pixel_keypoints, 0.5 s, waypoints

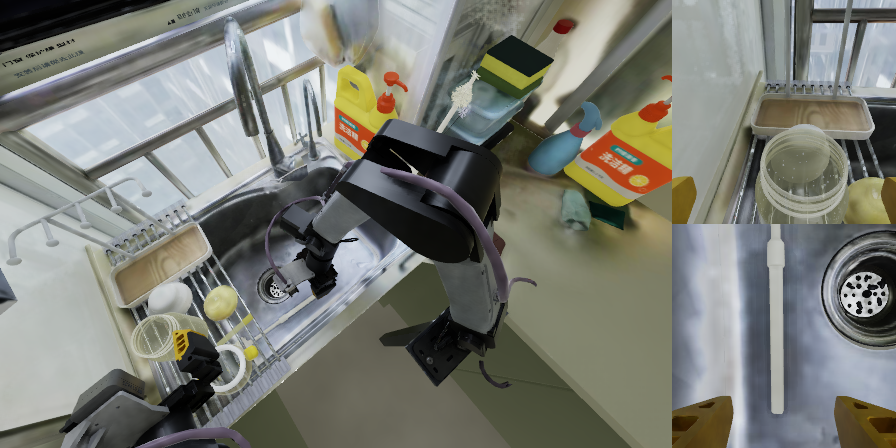R -66 150 627, -27 68 68, -60 -67 43, 51. L -262 194 339, -66 -54 52, 73 -61 29, 94. Camera 533, 0 -45 -90

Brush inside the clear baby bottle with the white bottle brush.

R492569626488617615476591606 L360774720367637683301712694
